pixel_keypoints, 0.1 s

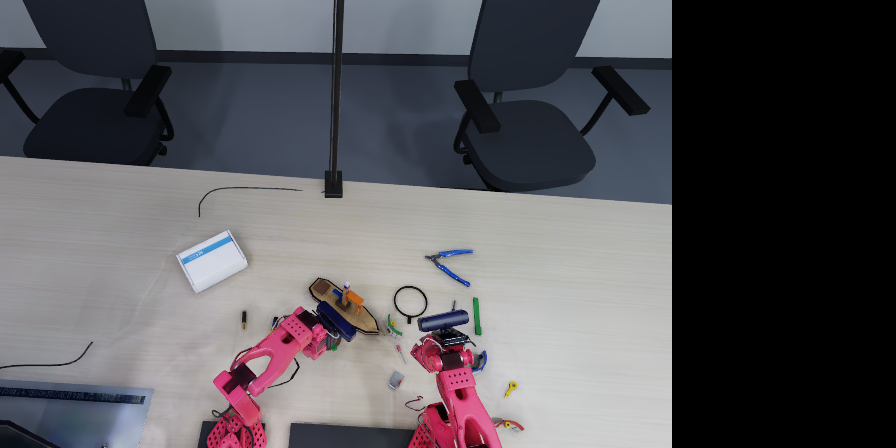R 161 241 796, -11 13 99, 71 -68 16, 11. L -60 253 822, -6 57 82, 65 65 -40, 19. Camera 878, 3 -56 -82

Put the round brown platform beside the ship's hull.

R603701500577689501585676499 L491669500492704505486692496
